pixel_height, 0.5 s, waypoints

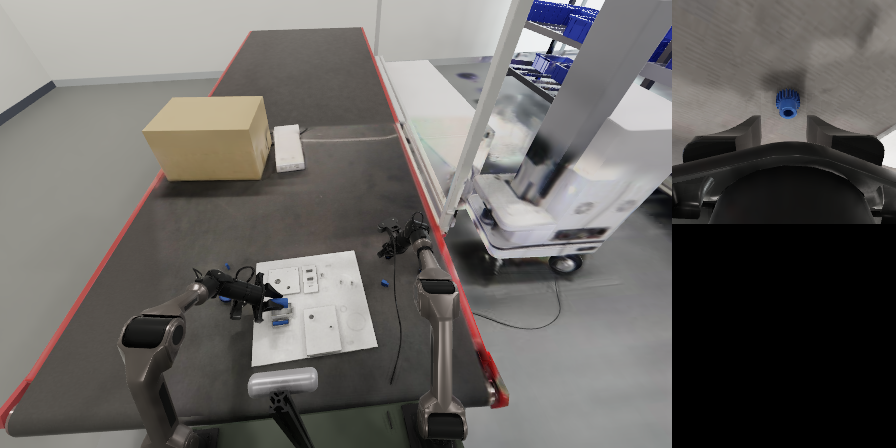R 187 887 711, -22 92 31, -82 0 -57, 39. L -202 852 478, 70 70 12, 15 3 -99, 32. Camera 925, -1 72 69, 100 2 0

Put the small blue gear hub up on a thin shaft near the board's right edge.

R388253026499498500501 L279303064499501501468
